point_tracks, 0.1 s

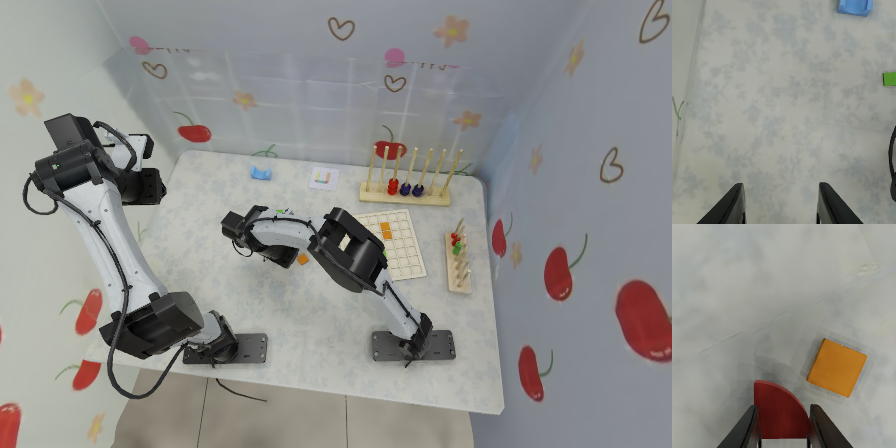R -131 83 964, 21 25 95, 84 44 -30, 24. L -379 -70 724, -1 -1 100, 100 -2 1, 34. Camera 914, -1 -50 -87
0: (271.6, 245.9, 0.851)
1: (282.1, 250.3, 0.971)
2: (294.8, 257.8, 0.958)
10: (117.4, 184.4, 0.604)
11: (166.1, 189.9, 0.724)
12: (139.8, 190.5, 0.723)

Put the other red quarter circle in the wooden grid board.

0: (283.7, 232.8, 0.822)
1: (292.6, 239.5, 0.942)
2: (302.8, 247.9, 0.930)
10: (117.4, 184.4, 0.604)
11: (165.8, 190.0, 0.724)
12: (140.1, 190.5, 0.723)
